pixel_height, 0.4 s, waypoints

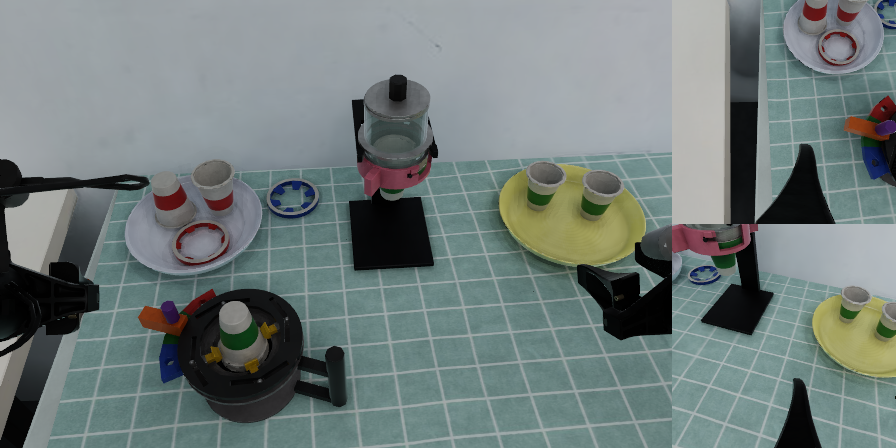R 249 434 338, -33 46 82, 93 0 38, 59. L -269 396 295, 1 77 63, 100 -1 0, 54. Camera 586, -3 73 68, 100 4 0

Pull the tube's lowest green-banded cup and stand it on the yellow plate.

R622272150499500500501 L051294190500500500501
